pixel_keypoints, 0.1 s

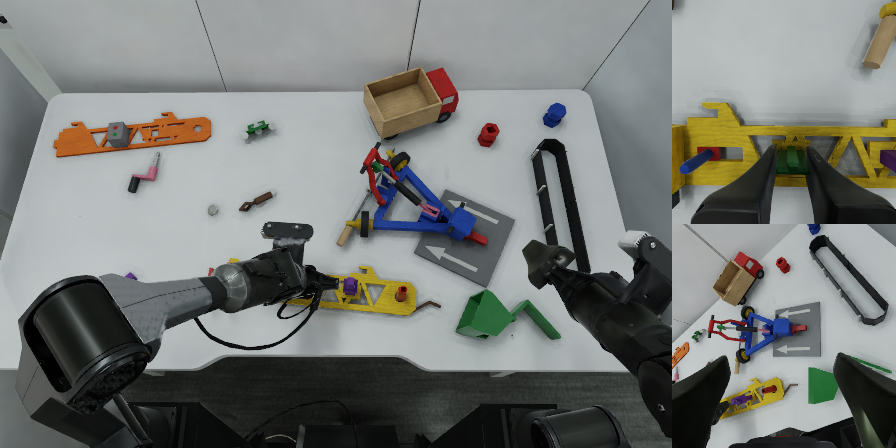R 285 58 610, -9 -37 92, 80 52 29, 90. L -69 100 841, 5 15 99, 100 8 -6, 24. Camera 847, -2 -40 -92

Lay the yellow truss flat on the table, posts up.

R781646500691534499750599501 L450585509466589509455587507
